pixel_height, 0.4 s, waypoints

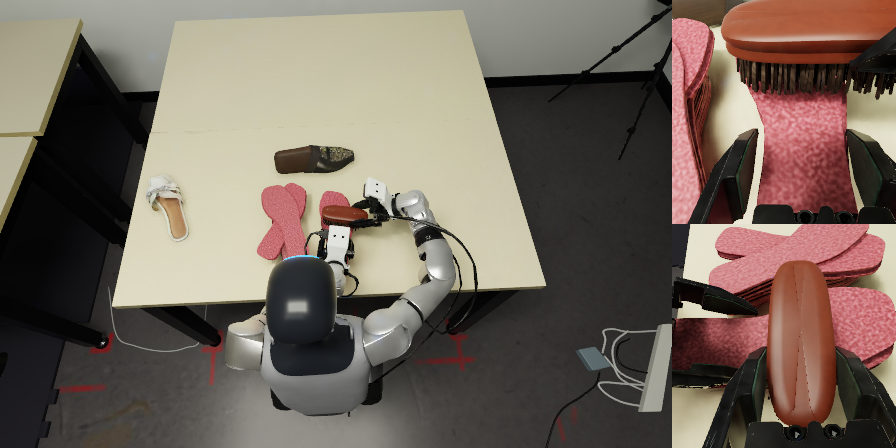R 34 900 486, -86 50 9, 12 2 99, 43. L -9 943 439, 4 48 87, 99 8 -10, 59. Camera 1031, -1 89 46, 100 1 0

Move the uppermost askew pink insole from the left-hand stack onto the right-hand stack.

R348219128500501499457 L338240085501502499486
